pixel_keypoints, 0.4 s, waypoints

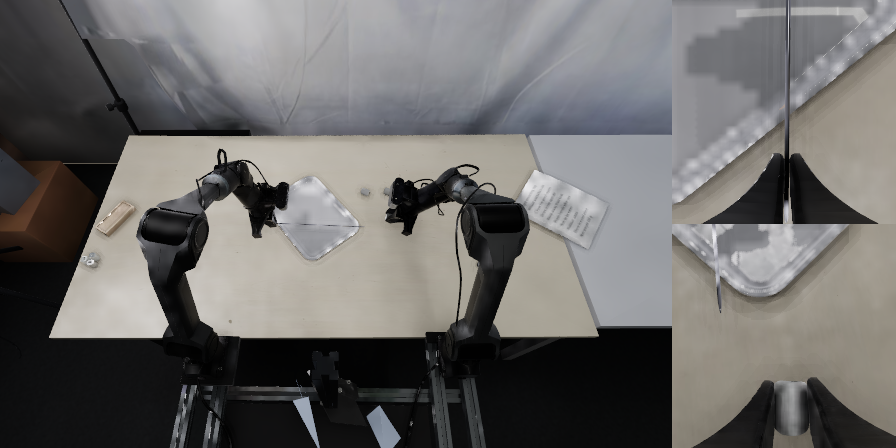R 156 -22 1020, -57 33 75, 14 -86 48, 18. L -179 -4 1004, 26 50 82, -4 86 -51, 2. Camera 930, 0 -51 -86

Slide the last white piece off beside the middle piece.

R602428544571455549573444544 L413520449433554457433547453
